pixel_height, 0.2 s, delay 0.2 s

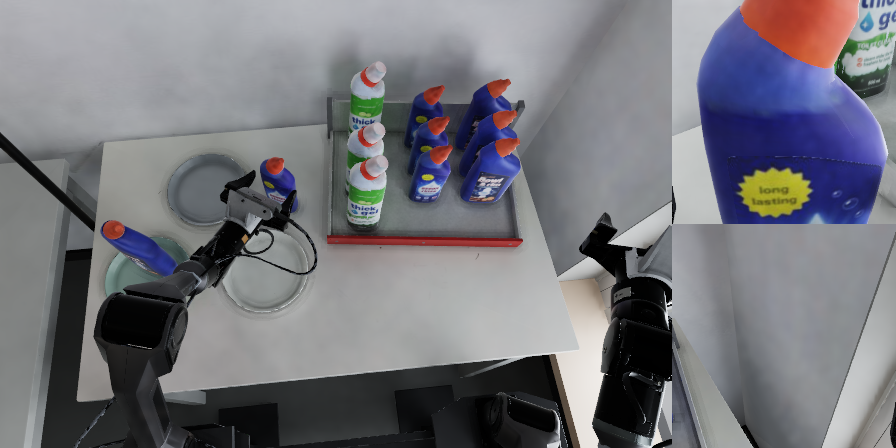R 426 629 244, 40 46 79, 89 0 -45, 93. L -130 863 445, 45 21 87, 89 0 -46, 93. Camera 974, 0 92 39, 100 0 0

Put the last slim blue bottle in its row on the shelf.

R636237345500500500501 L278180114501501499501
